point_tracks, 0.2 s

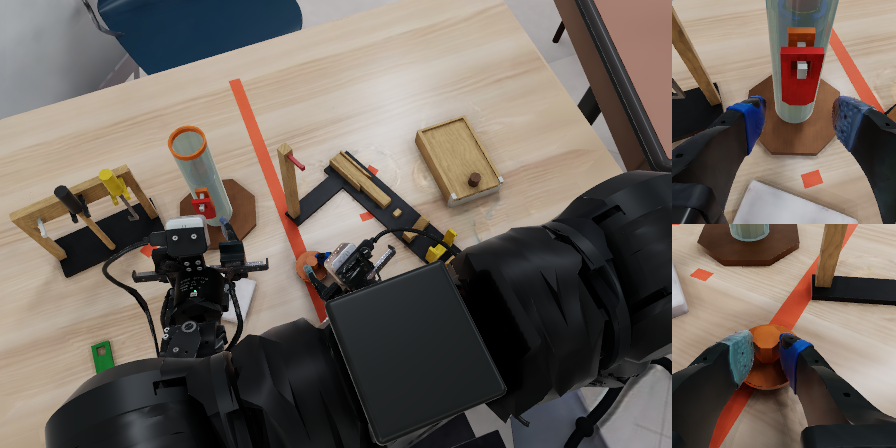R -33 57 824, -71 -42 57, 66 -68 32, 16. L -176 -1 769, -10 -71 70, 99 -9 5, 42. Camera 798, 0 -42 -91
0: (375.3, 304.7, 0.756)
1: (304.5, 272.2, 0.818)
2: (321.2, 254.7, 0.830)
10: (199.1, 294.4, 0.686)
11: (228.1, 221.3, 0.771)
12: (181.8, 225.6, 0.768)

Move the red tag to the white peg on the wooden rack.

0: (375.1, 304.8, 0.756)
1: (308.1, 268.3, 0.821)
2: (317.4, 258.5, 0.827)
10: (198.8, 289.1, 0.692)
11: (228.3, 217.2, 0.777)
12: (181.9, 221.3, 0.774)
